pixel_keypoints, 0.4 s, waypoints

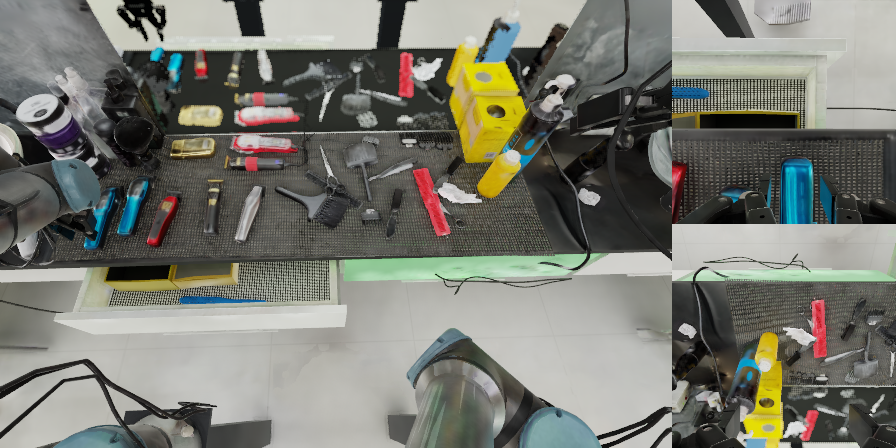R 354 -127 447, -2 -2 100, -100 2 -2, 88. L -562 24 753, -1 48 88, -100 2 -2, 45. Camera 747, 1 -48 -87

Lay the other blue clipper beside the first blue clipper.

L249388537265440533301442531
